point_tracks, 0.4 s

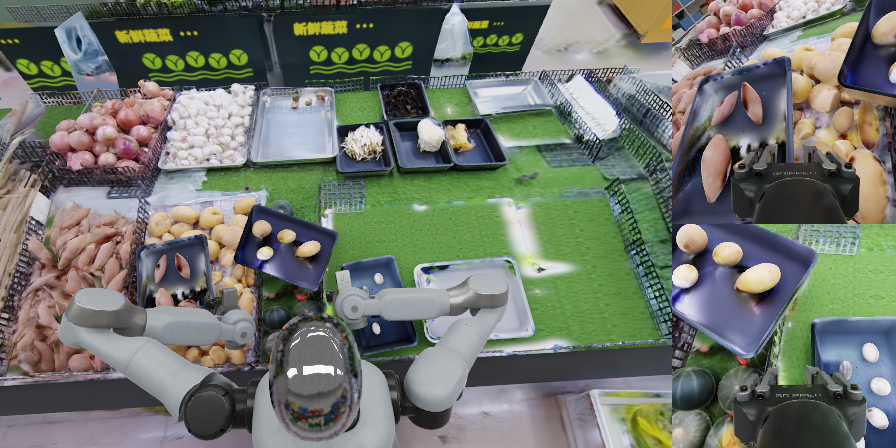R 0 226 1342, -14 3 99, 98 -17 14, 36. L -415 232 1351, -47 -19 86, 88 -4 47, 36. Camera 1363, -1 -53 -85
0: (341.5, 296.1, 1.223)
1: (328.1, 292.3, 1.338)
2: (344.2, 289.2, 1.346)
10: (222.0, 304.9, 1.248)
11: (222.5, 291.1, 1.364)
12: (205.5, 293.1, 1.338)

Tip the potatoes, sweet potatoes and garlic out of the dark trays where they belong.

0: (334.9, 318.5, 1.266)
1: (339.6, 319.0, 1.384)
2: (354.4, 315.5, 1.368)
10: (222.0, 304.9, 1.262)
11: (220.8, 291.6, 1.377)
12: (204.3, 293.5, 1.348)
